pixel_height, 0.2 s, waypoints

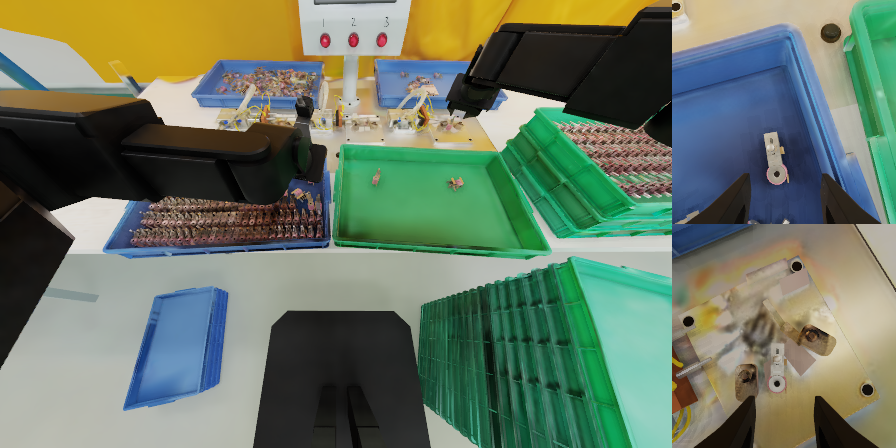R 349 302 539, 25 85 46, 88 0 -47, 31. L -59 312 329, 14 79 60, 97 1 -23, 37. Base. Camera 379, 0 87 50, 100 0 0

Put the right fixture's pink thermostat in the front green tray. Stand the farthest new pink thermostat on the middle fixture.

R457112073500501499501 L311170061500500501501 B500500500
